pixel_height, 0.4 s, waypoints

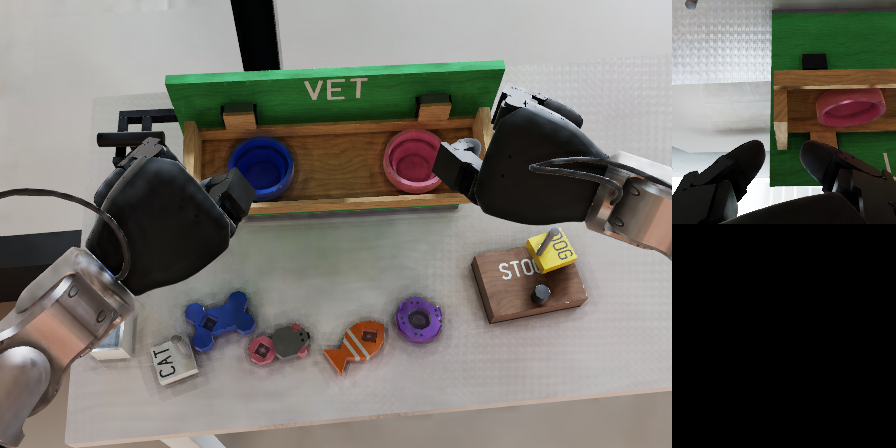R 137 519 327, -5 68 73, -100 -2 -5, 27, tips -12 65 128, -12 100 126, -47 42 59. L -126 519 273, -14 72 68, 91 -19 38, 27, tips 7 66 124, 8 100 131, 45 42 55. Camera 776, 0 90 44, 100 0 0

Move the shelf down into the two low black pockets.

R494147255500499500507t500501500i500500500m500500500 L185156259504539522507t500500500i500500500
